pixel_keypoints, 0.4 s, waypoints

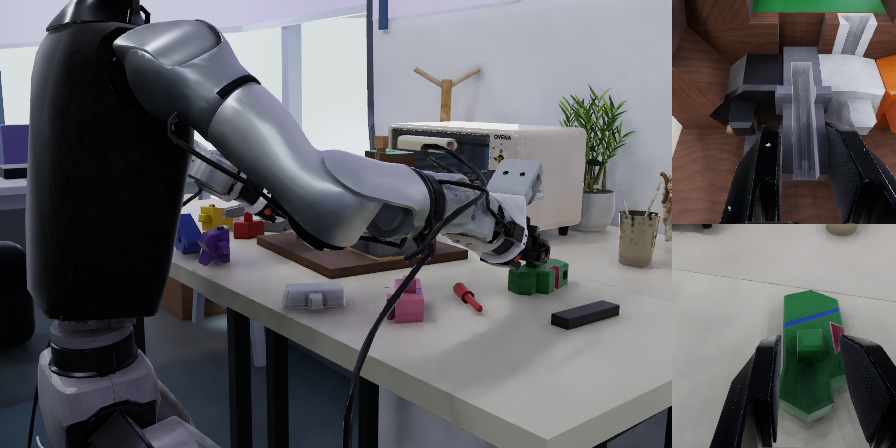R 235 35 830, 59 24 78, 77 13 -62, 32. L -37 -6 1035, 76 40 51, 49 16 -85, 22. Camera 236, 0 -98 -19

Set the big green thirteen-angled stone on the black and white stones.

R654512509674541509717551506 L410443500480496505471492494
